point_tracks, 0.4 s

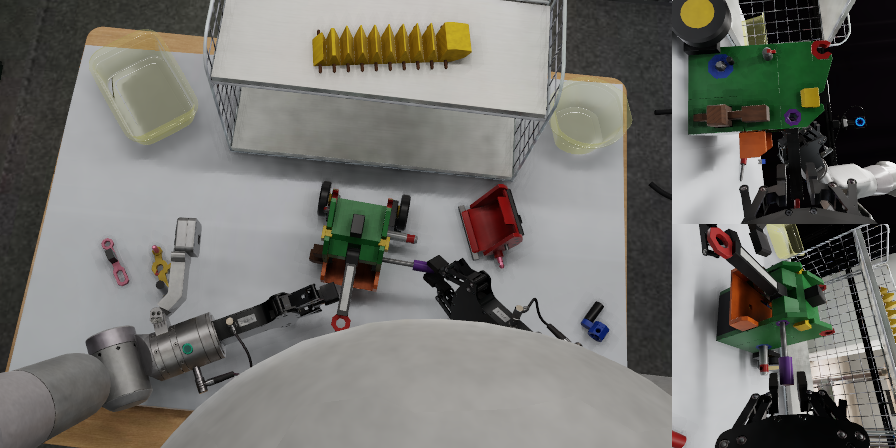R 122 59 959, -62 -59 51, 10 -71 -70, 17. L -12 85 957, 94 -33 8, -1 -27 -96, 19. Camera 1021, 0 -32 -95
0: (512.5, 340.9, 0.898)
1: (435.5, 284.0, 0.972)
2: (441.4, 263.4, 0.946)
10: (230.0, 329.3, 0.947)
11: (325.6, 291.9, 0.938)
12: (326.3, 298.0, 0.975)

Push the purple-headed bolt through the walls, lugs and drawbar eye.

0: (522.6, 340.9, 0.899)
1: (446.6, 279.7, 0.968)
2: (449.9, 268.6, 0.954)
10: (218.5, 333.0, 0.946)
11: (314.2, 296.1, 0.937)
12: (315.3, 301.9, 0.974)
